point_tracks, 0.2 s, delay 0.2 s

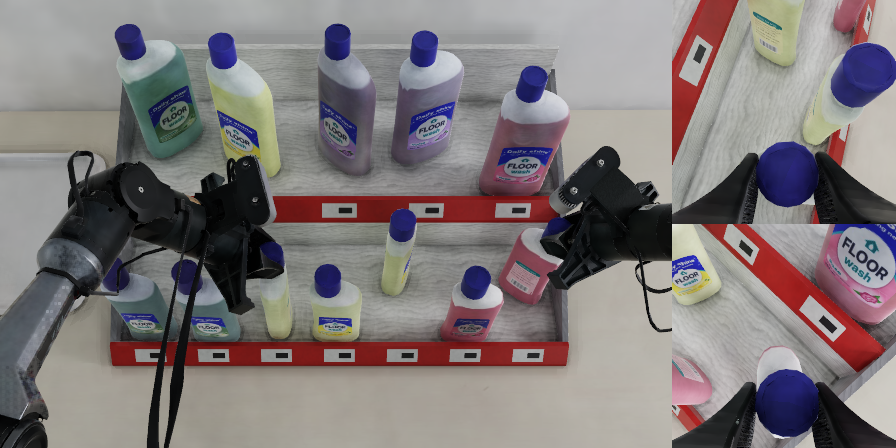R 265 12 889, -38 3 92, 72 -62 32, 31. L -79 37 873, 56 27 79, 26 84 -47, 30. Camera 967, 0 -48 -88
0: (639.1, 232.0, 0.778)
1: (548.5, 248.0, 0.881)
2: (575.4, 221.3, 0.897)
10: (193.8, 228.7, 0.778)
11: (271.9, 275.6, 0.861)
12: (262.4, 237.9, 0.885)

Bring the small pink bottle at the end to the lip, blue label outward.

0: (641.1, 226.5, 0.765)
1: (556.8, 233.3, 0.873)
2: (567.6, 222.6, 0.879)
10: (193.6, 223.8, 0.765)
11: (270.5, 257.3, 0.856)
12: (266.5, 242.0, 0.865)
